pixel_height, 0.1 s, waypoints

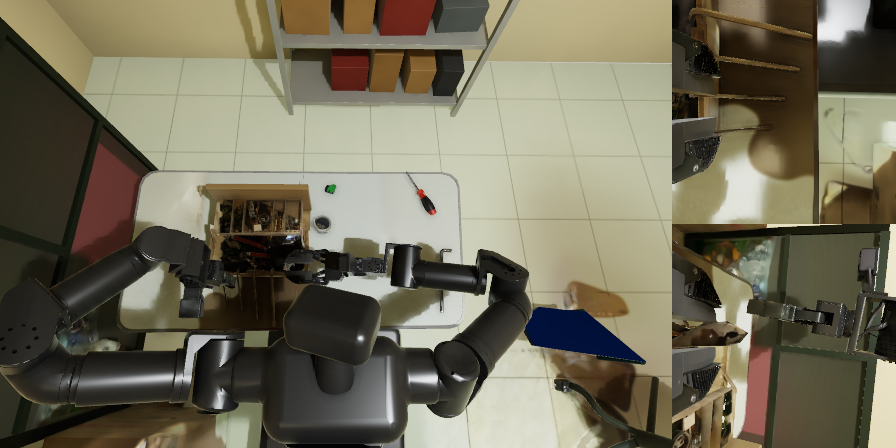R -129 988 195, -99 14 3, 2 -9 100, 23. L -332 1025 149, 1 100 -9, -100 1 0, 21. Camera 1223, 1 95 32, 100 -1 0

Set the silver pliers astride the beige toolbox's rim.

R288269235500499504477 L222284198499500499501
